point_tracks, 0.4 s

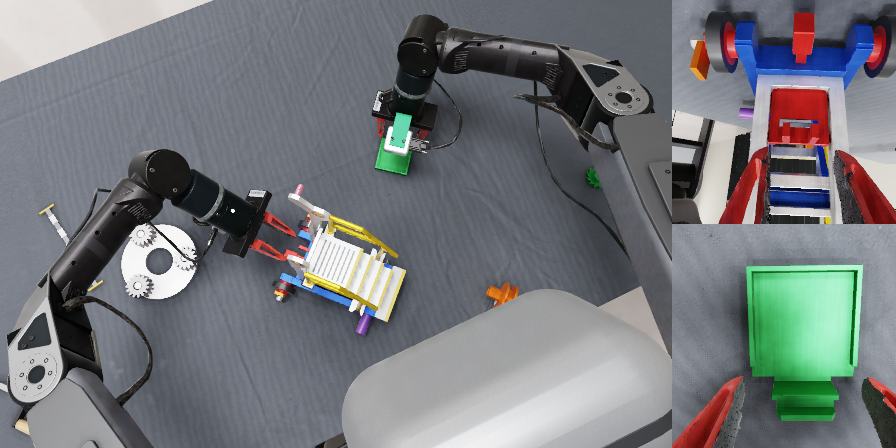R 121 -171 955, -4 42 91, -97 -24 6, 65. L -86 31 823, 65 42 63, 37 -90 23, 31. Camera 923, 0 -23 -97
0: (411.3, 91.6, 0.847)
1: (422.0, 138.6, 0.953)
2: (378.0, 128.4, 0.958)
10: (224.9, 211.0, 0.747)
11: (289.2, 229.1, 0.828)
12: (277.0, 257.6, 0.817)

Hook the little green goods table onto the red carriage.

0: (411.0, 93.0, 0.852)
1: (421.9, 139.6, 0.958)
2: (377.5, 129.2, 0.964)
10: (225.0, 211.0, 0.747)
11: (289.1, 229.5, 0.828)
12: (277.2, 257.2, 0.817)
